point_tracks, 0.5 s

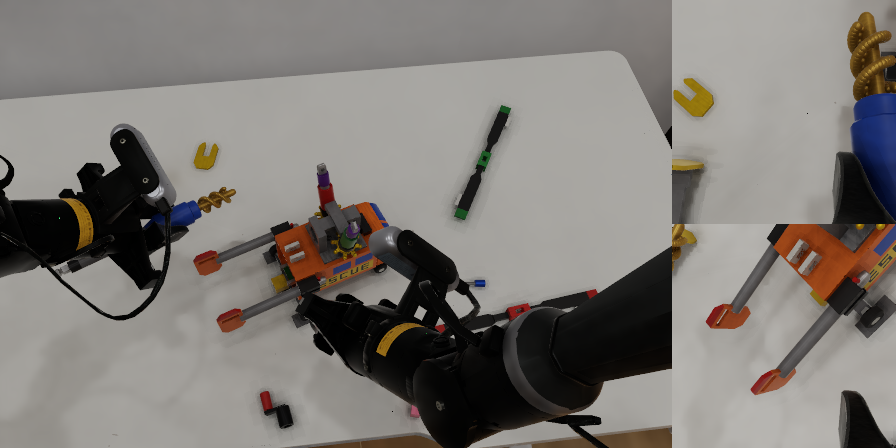R 0 100 599, -42 -4 91, 76 52 38, 27. L -189 -3 674, 44 -4 90, 53 82 -22, 26. Camera 718, 0 -51 -86
0: (397.4, 352.7, 0.490)
1: (317.3, 313.1, 0.590)
2: (353.3, 334.5, 0.608)
10: (80.5, 226.4, 0.566)
11: (177.9, 238.3, 0.669)
12: (158.7, 205.0, 0.679)

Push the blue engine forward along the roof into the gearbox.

0: (397.3, 352.5, 0.490)
1: (317.6, 313.2, 0.590)
2: (352.9, 334.1, 0.607)
10: (119.5, 259.6, 0.579)
11: (221.3, 275.3, 0.665)
12: (210.3, 250.3, 0.680)
